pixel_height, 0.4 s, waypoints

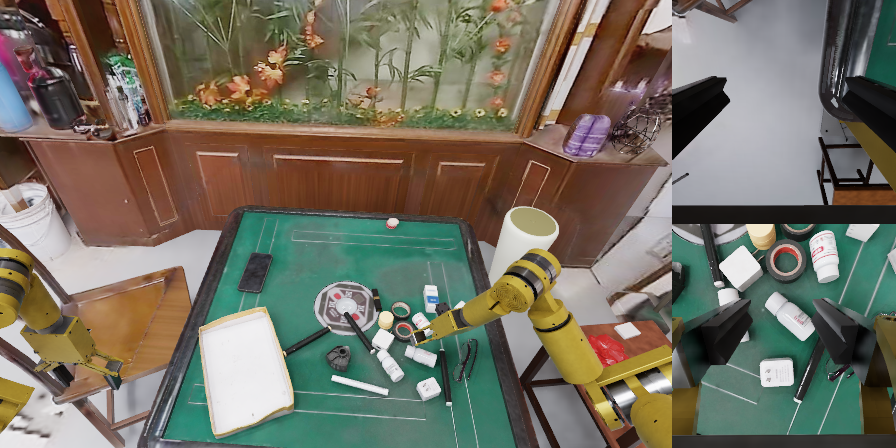R 246 855 535, -15 92 35, 95 4 31, 53. L -496 833 396, -3 100 -1, 100 3 -4, 91. Camera 975, 2 67 74, 100 -3 0

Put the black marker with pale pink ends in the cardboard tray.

R364321089525477506501 L094385142
